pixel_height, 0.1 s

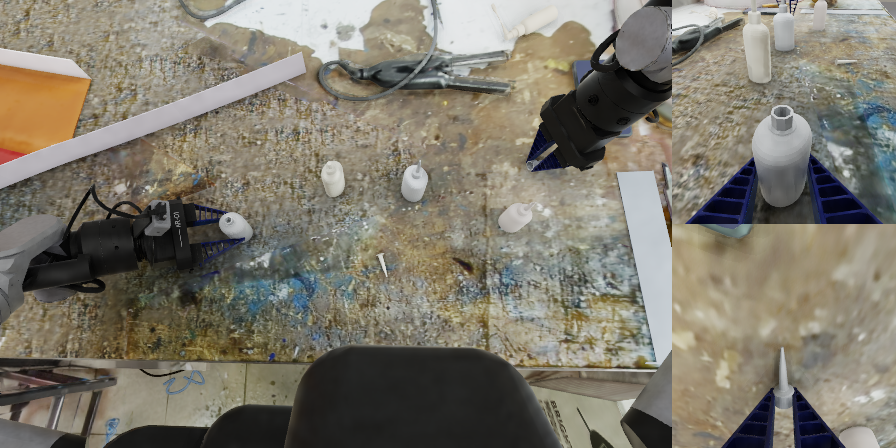R 295 710 304, -19 98 -7, 36 0 -93, 16. L -217 693 193, 92 30 23, 25 0 -97, 39. Camera 725, -7 96 27, 100 7 0

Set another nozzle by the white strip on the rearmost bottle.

R537160027500500500484 L236226041500500500461
